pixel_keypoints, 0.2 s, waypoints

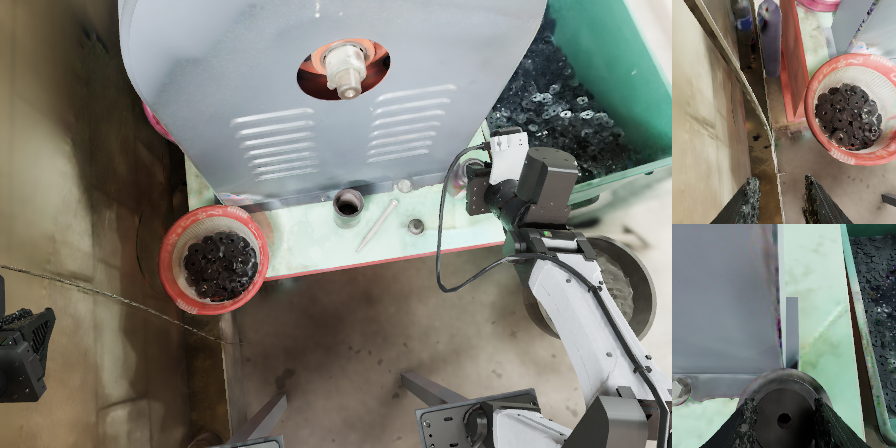R 244 -93 734, -13 -53 84, 99 -15 5, 30. L -339 108 484, 0 -42 91, 100 -2 -1, 24. Camera 801, 0 -25 -97

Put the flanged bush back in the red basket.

R675465424631414437657410435 L128770500223642500180643500
